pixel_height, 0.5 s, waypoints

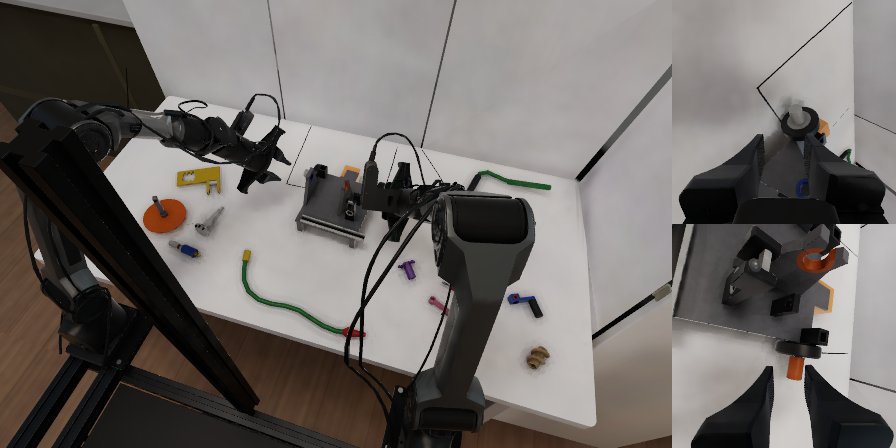R 111 719 567, -24 74 63, 13 -62 78, 28. L -129 707 653, 51 78 36, 56 -62 55, 36. Camera 799, 0 82 57, 100 0 0

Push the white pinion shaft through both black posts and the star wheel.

R390230077486505455499 L258178097530529525501
